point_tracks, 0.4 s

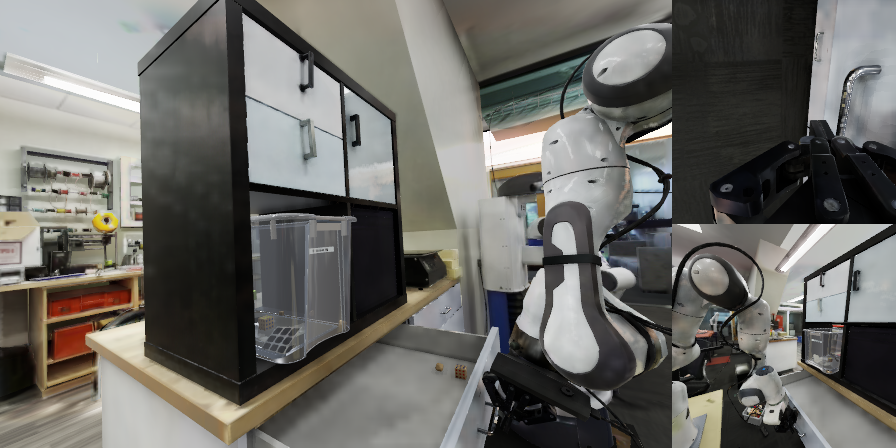R 347 409 562, -17 96 23, -78 -28 56, 2. Camera 284, -6 -100 4
0: (525.2, 374.9, 0.534)
1: (511.8, 427.2, 0.555)
2: (499.5, 419.8, 0.568)

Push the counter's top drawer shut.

0: (481.8, 370.5, 0.577)
1: (467.0, 416.7, 0.604)
2: (457.1, 409.5, 0.616)
